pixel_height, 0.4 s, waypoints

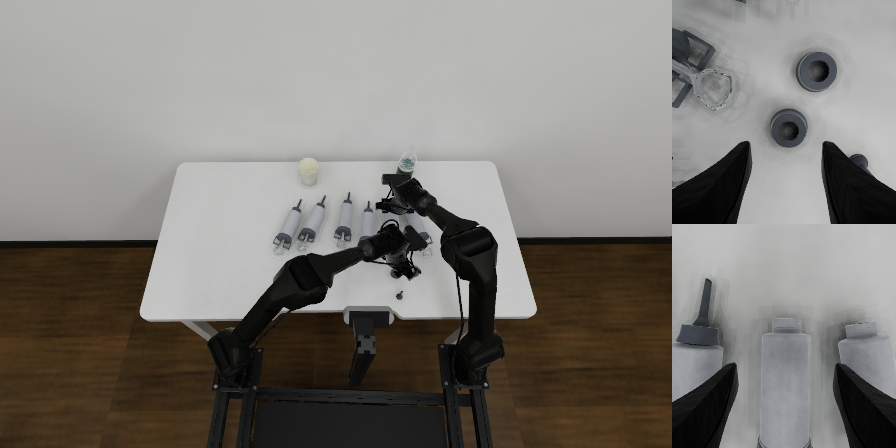R 193 1002 626, 0 95 31, 100 -1 3, 60. L 189 1015 438, 20 98 9, 53 -3 -85, 46. Camera 1079, 0 87 50, 100 0 0

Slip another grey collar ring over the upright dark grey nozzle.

R395211078500500500501 L397271025501500498500
